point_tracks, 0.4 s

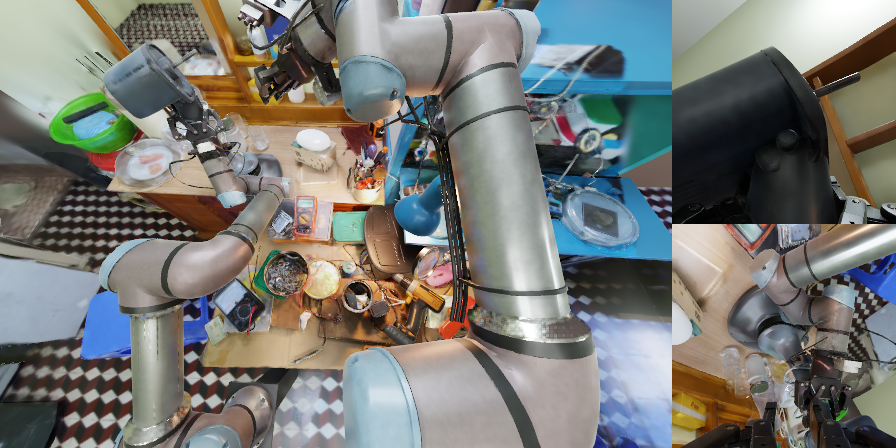R -145 -287 431, -66 2 75, -62 55 -56, 30. L -436 -356 564, -33 -91 -26, 85 -40 35, 62. Camera 790, -2 -41 -91
0: (298.3, 58.9, 0.341)
1: (279.5, 92.5, 0.445)
2: (261.3, 96.5, 0.417)
10: (206.3, 143.5, 0.595)
11: (201.0, 98.8, 0.578)
12: (169.4, 104.1, 0.549)

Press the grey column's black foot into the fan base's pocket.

0: (298.3, 58.8, 0.340)
1: (279.5, 92.4, 0.445)
2: (261.3, 96.4, 0.417)
10: (210.3, 146.1, 0.612)
11: (197.0, 104.5, 0.589)
12: (181.7, 107.4, 0.574)
